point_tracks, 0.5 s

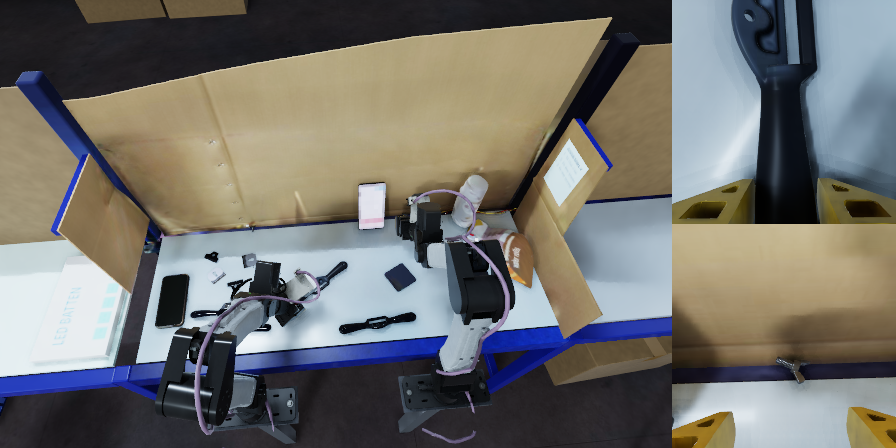R 224 -15 1111, -6 -37 93, 100 -9 3, 50. L -111 212 1016, 35 16 92, 61 70 -36, 28. Camera 970, -2 -57 -82
0: (422.3, 234.9, 0.999)
1: (399.5, 219.8, 1.109)
2: (422.7, 217.8, 1.112)
10: (272.8, 303.4, 0.905)
11: (300.3, 308.6, 1.007)
12: (290.2, 295.0, 1.024)

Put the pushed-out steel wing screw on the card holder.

0: (422.9, 235.2, 0.998)
1: (400.3, 219.8, 1.108)
2: (423.5, 218.0, 1.111)
10: (272.5, 304.8, 0.902)
11: (302.8, 313.7, 0.999)
12: (288.3, 293.8, 1.025)
